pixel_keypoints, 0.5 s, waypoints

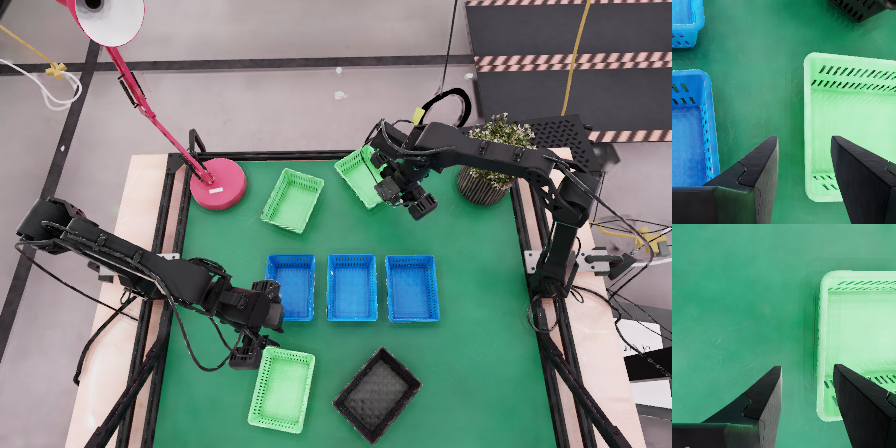R 139 -72 1008, -18 33 93, -58 -80 17, 26. L -123 234 880, 51 56 65, -16 81 -57, 26. Camera 1005, -3 -40 -92

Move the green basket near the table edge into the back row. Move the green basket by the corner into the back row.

R574410509564457507551431509 L403636495438693493443656497
